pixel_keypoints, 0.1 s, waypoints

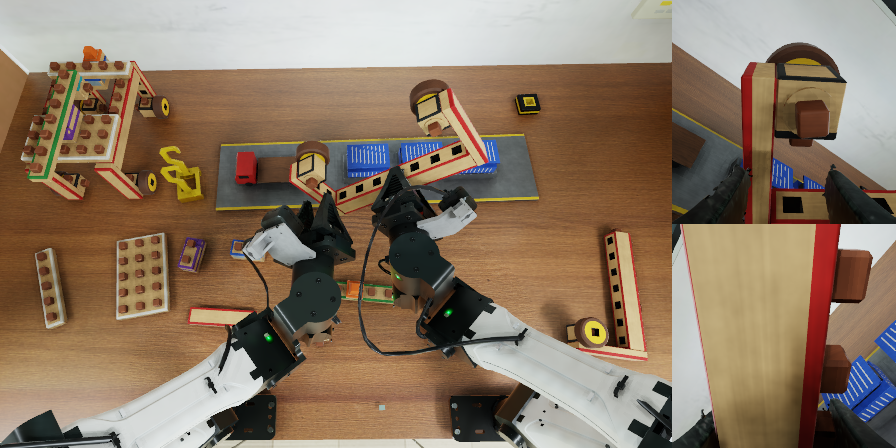R 104 -65 621, 0 -87 49, 59 40 70, 43. L -28 -27 601, 3 -89 45, 78 -26 -57, 38. Camera 785, -1 -36 -93

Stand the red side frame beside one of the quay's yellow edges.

R574540497564429520570439472 L436628457459497466428516468
